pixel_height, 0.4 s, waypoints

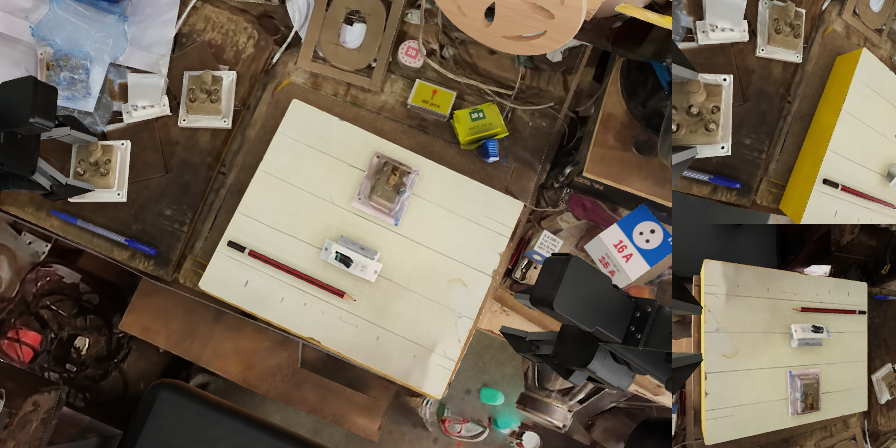R 185 761 69, -48 85 22, 42 0 91, 29. L -288 844 252, 55 84 0, -1 0 -100, 49. Camera 930, 0 98 21, 100 0 0

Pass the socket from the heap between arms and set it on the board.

R481284155504500508552 L141167099500514500487
